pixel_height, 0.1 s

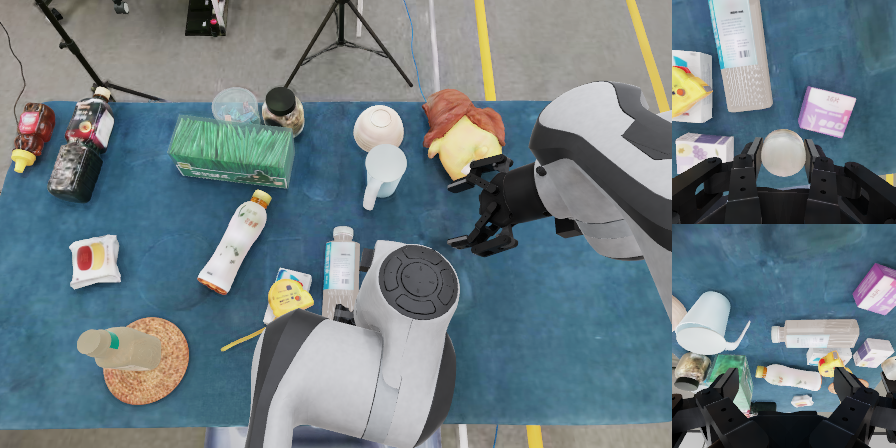R 190 620 263, -60 80 8, -9 3 -100, 85. L 64 685 95, -3 100 1, 98 3 -19, 36. Camera 846, 0 93 37, 100 -1 0

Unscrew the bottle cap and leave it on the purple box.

R473206229496499497500 L393330132498510498464
